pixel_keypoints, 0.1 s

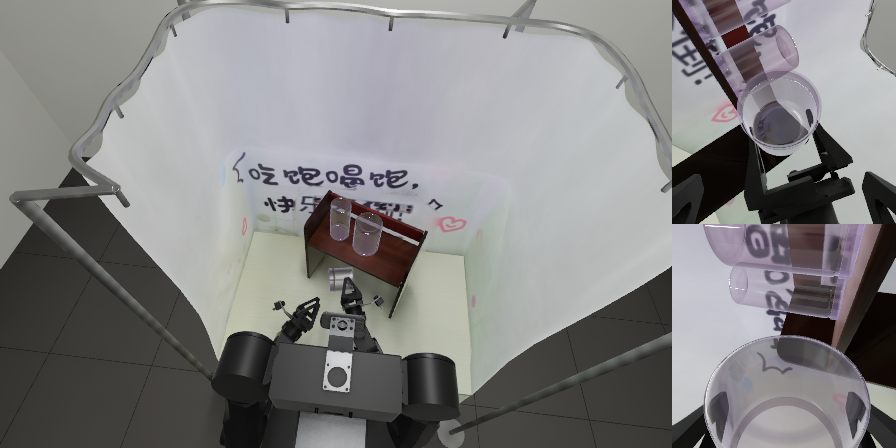R 37 196 1275, -22 -93 30, -1 31 95, 72. L -66 269 1268, 67 -74 5, 6 -2 -100, 99. Camera 1461, 2 -57 -82

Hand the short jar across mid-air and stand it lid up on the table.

R518639499510584503509590496 L457658499481623499481613499
